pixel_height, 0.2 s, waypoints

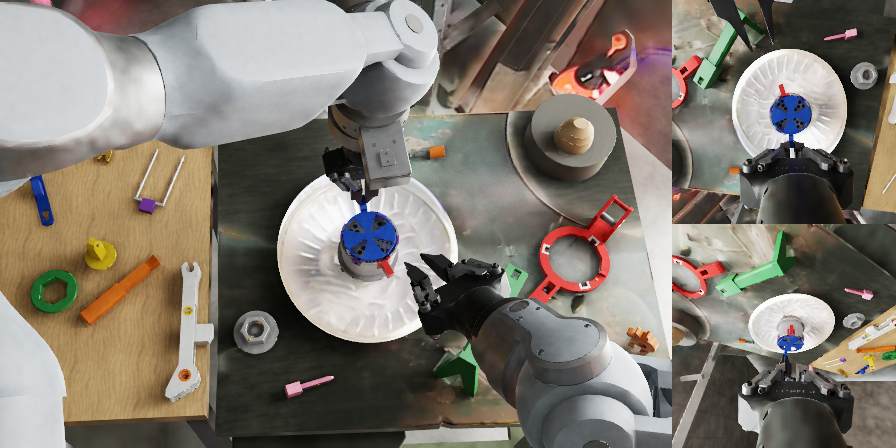R 86 785 333, -33 68 65, -88 2 -47, 17. L 32 869 454, 0 100 4, -98 0 -18, 8. Camera 959, 0 90 44, 100 0 0

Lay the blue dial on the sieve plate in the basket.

R418264173500500500501 L363202084500500500492
